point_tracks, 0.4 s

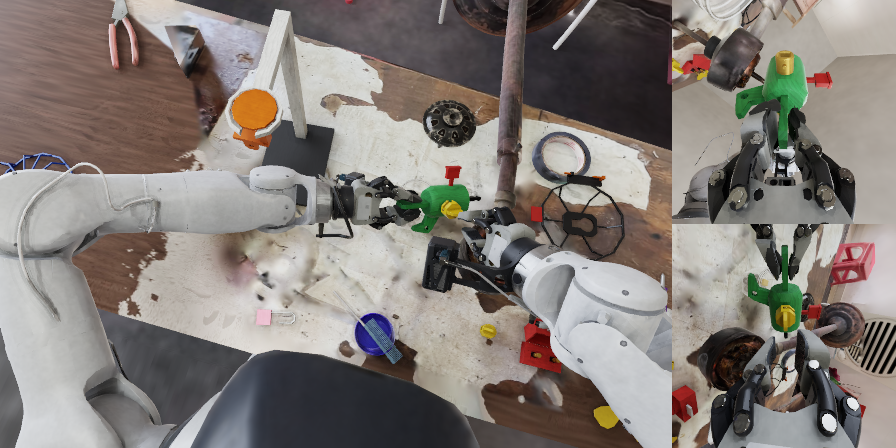R 210 -3 594, -25 -40 88, 4 -91 -40, 22. L 138 -36 666, 99 2 12, 7 -91 -40, 9. Camera 833, 0 -27 -96
0: (522.9, 259.1, 0.488)
1: (467.7, 234.6, 0.602)
2: (472.6, 209.9, 0.585)
10: (347.0, 201.9, 0.651)
11: (415.7, 196.0, 0.660)
12: (413.2, 211.2, 0.671)

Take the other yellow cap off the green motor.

0: (517.9, 256.2, 0.496)
1: (464.7, 231.9, 0.610)
2: (469.2, 207.7, 0.593)
10: (347.9, 202.4, 0.649)
11: (416.6, 199.2, 0.658)
12: (414.9, 209.8, 0.666)
